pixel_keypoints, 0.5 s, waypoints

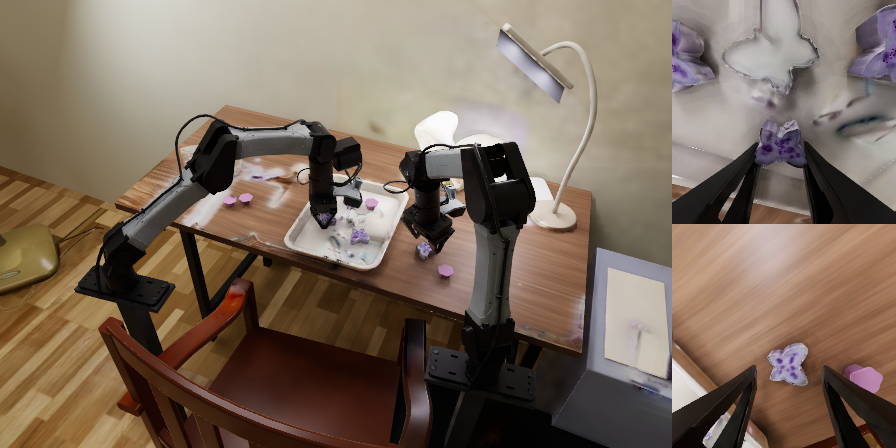R 223 42 1218, 14 67 73, 59 53 -61, 67. L -32 -15 1309, 2 75 67, 9 66 -74, 46. Camera 872, 2 -75 -66

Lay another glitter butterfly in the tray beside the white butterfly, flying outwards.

R590484512578519513604551510 L485437502489503502487482497
